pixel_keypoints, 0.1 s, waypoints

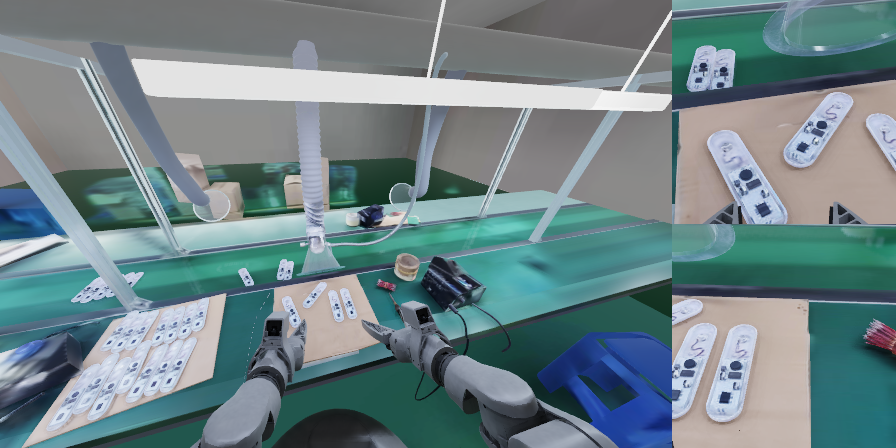R 145 288 578, -26 10 96, 95 -14 27, 119. L -125 297 558, -1 9 100, 100 1 1, 46. Base. Camera 640, 1 -87 -49

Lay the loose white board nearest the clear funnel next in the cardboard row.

R571667500526649501566630500 L448683500471649500446649500
